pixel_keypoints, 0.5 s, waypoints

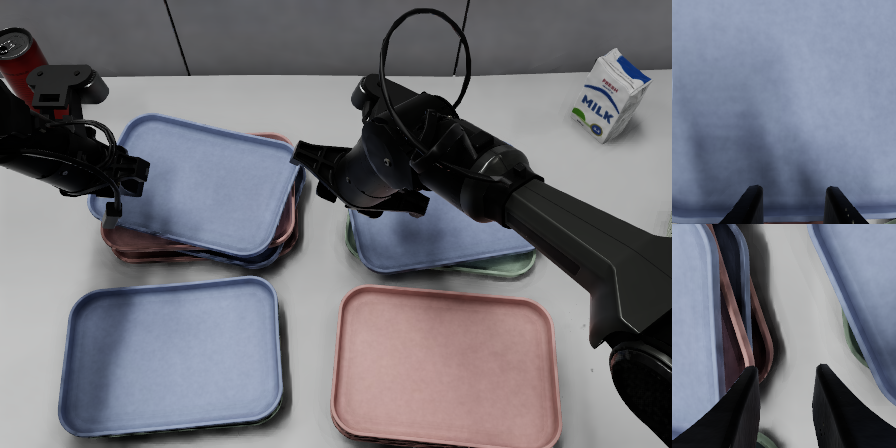R 6 -35 714, -27 15 95, 90 38 19, 22. L -234 -44 720, 31 22 93, 94 7 -33, 23. Camera 724, -1 -50 -87

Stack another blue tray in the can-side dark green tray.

R477364539435394532471419533 L164331549264393538231390541
